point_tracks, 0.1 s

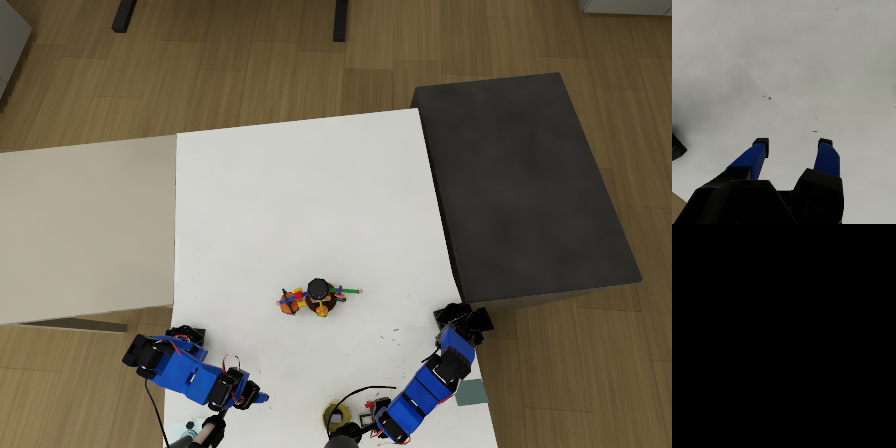R 101 416 774, 0 33 94, -20 -92 33, 20. L -175 336 734, 5 35 94, 86 47 -22, 45. Camera 894, -1 -33 -94
0: (391.0, 427.9, 0.661)
1: (385.3, 427.1, 0.767)
2: (380.7, 406.5, 0.780)
10: (231.9, 393.6, 0.622)
11: (263.5, 397.1, 0.727)
12: (237.9, 379.2, 0.741)

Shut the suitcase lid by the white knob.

0: (390.9, 427.9, 0.661)
1: (385.7, 429.0, 0.766)
2: (380.3, 404.6, 0.782)
10: (232.0, 393.5, 0.622)
11: (263.6, 397.1, 0.727)
12: (237.8, 379.0, 0.741)
